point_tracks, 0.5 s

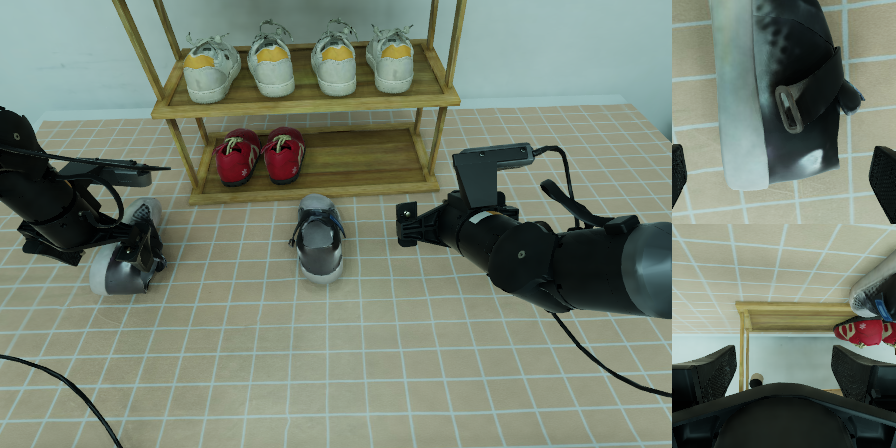R 133 -21 527, -15 -25 96, -98 12 -12, 86. L -314 48 539, 4 56 83, 99 7 -9, 99. Camera 496, -2 -68 -73
0: (478.7, 232.8, 0.412)
1: (470.9, 204.1, 0.534)
2: (396.5, 213.3, 0.520)
10: (54.7, 207.0, 0.439)
11: (150.6, 261.6, 0.533)
12: (70.0, 255.0, 0.544)

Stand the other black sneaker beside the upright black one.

0: (351.7, 337.5, 0.418)
1: (379.8, 282.1, 0.534)
2: (302.2, 289.6, 0.528)
10: (71.4, 227.1, 0.467)
11: (146.3, 273.7, 0.564)
12: (96.4, 269.3, 0.571)
